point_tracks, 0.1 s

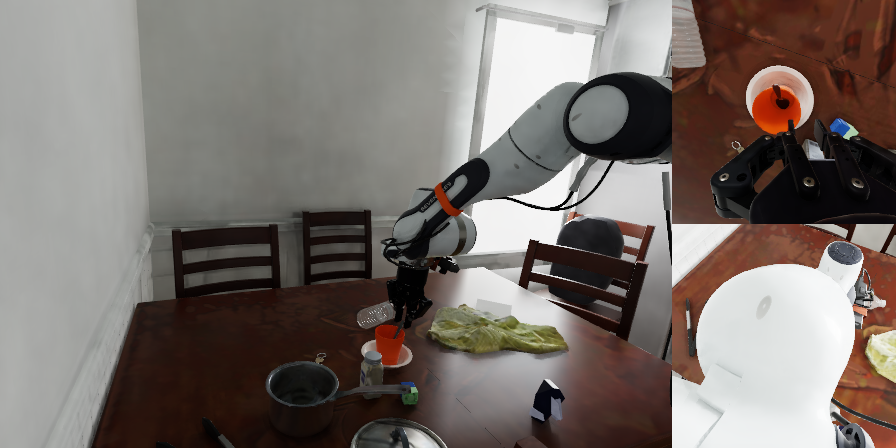R 173 248 994, -12 94 31, 58 32 -75, 30. Camera 602, 5 -97 -22
0: (411.4, 278.4, 0.957)
1: (396.3, 315.6, 1.013)
2: (410.3, 325.5, 0.976)

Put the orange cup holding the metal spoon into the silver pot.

0: (412.3, 280.6, 0.953)
1: (396.8, 317.3, 1.011)
2: (410.8, 327.5, 0.973)
